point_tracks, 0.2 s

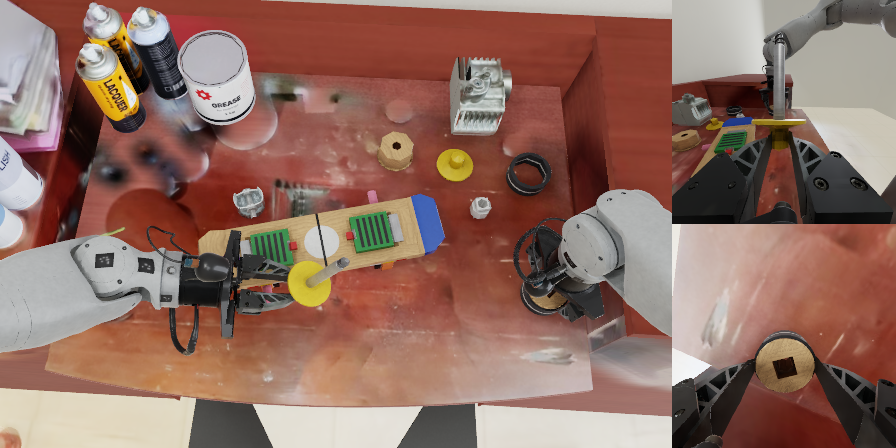R 335 106 978, 0 38 93, -44 -83 34, 69. L -49 87 855, 98 8 19, 0 92 -39, 22. Camera 972, 0 -38 -93
0: (573.1, 267.0, 0.867)
1: (562.1, 315.4, 0.963)
2: (530.9, 266.5, 0.993)
10: (213.0, 281.3, 0.832)
11: (300.3, 301.3, 0.847)
12: (301.0, 272.4, 0.863)

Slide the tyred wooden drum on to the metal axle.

0: (573.1, 266.9, 0.866)
1: (554.9, 303.7, 0.969)
2: (537.8, 277.4, 0.985)
10: (213.0, 281.4, 0.832)
11: (300.4, 293.8, 0.851)
12: (300.8, 279.9, 0.859)
